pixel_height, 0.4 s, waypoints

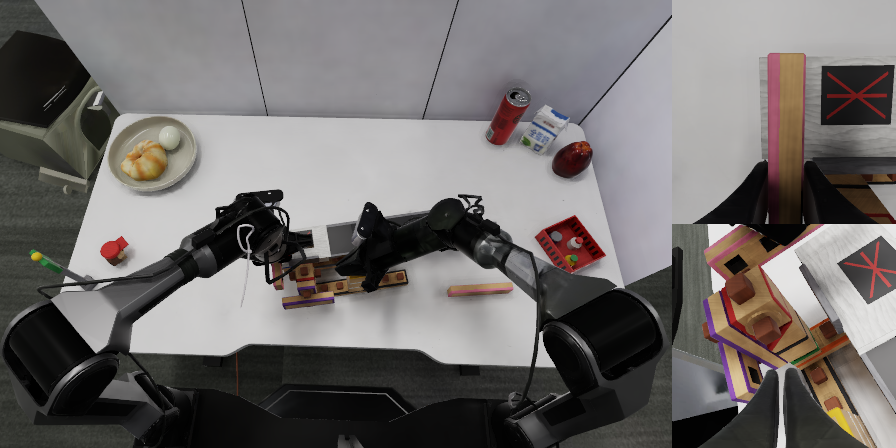R 7 715 242, -76 64 -10, 21 39 90, 0. L -119 720 271, -2 98 17, 99 -1 14, 15. Camera 859, -1 91 42, 100 1 0

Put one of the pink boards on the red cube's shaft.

R344268144500500500500 L277253135501501501485
